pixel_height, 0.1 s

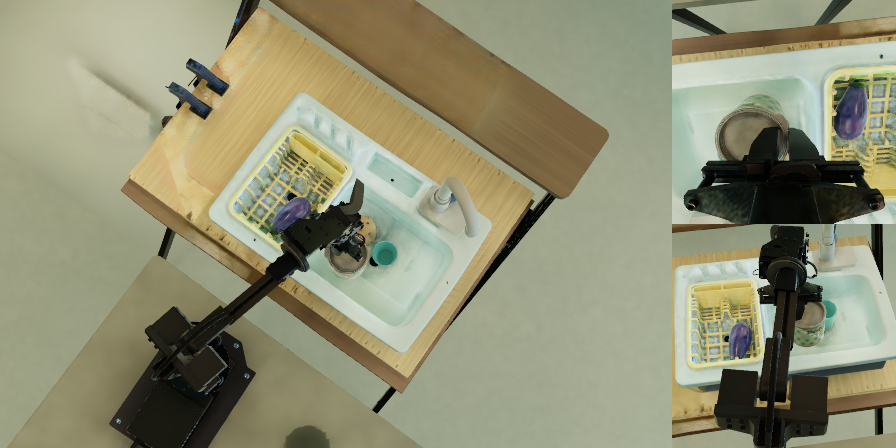R 10 1355 219, -1 100 -1, -76 0 66, 8. Camera 1473, 1 98 18, 100 -1 0

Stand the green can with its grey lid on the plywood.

R335240128502500499492
